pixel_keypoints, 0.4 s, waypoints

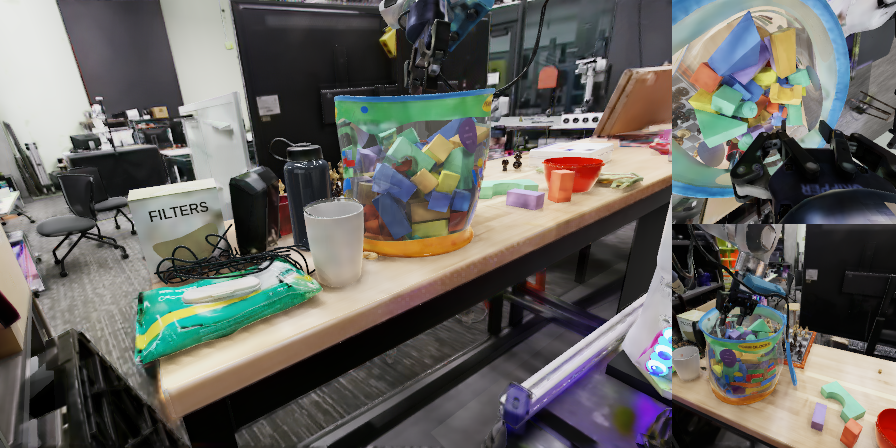R 161 -241 602, -6 100 -6, 18 -5 -98, 60. Camera 269, -8 -94 -33

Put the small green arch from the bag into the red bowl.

R582239504567342496586318507
